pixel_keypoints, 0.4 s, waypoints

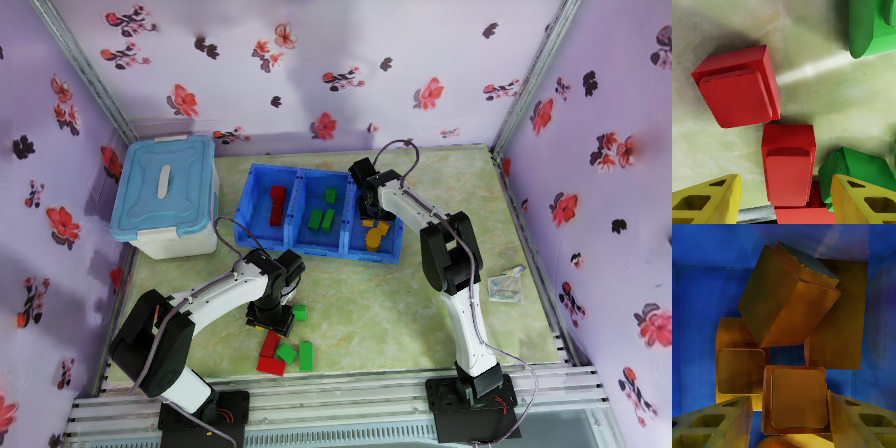R 123 -27 1079, 14 21 97, 99 4 -15, 38. L -156 259 908, -5 68 73, 95 25 -17, 45. Camera 953, -2 -53 -85

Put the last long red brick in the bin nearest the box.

R541469503532485502549485505 L434628528442667529435663520
